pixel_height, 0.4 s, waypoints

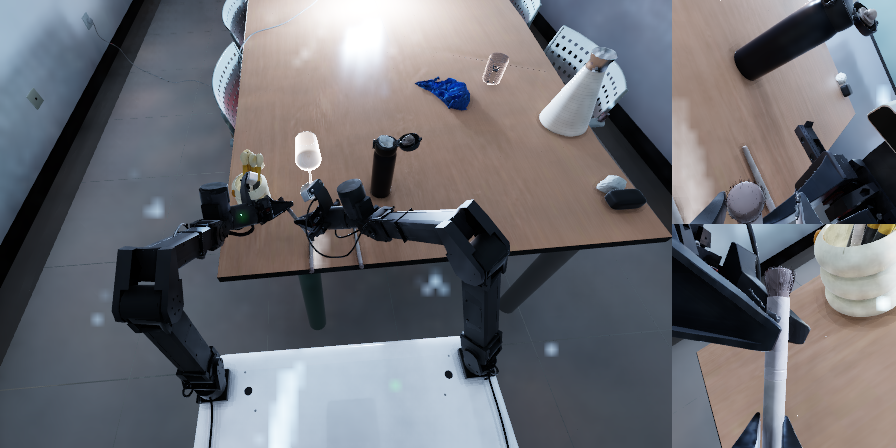R -107 756 537, -88 40 24, 39 34 86, 9. L -144 725 563, 84 27 47, 47 -79 -38, 33. Camera 881, -1 82 57, 100 2 0

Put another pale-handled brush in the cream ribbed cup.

R301221125500500500491 L285206153499500500467
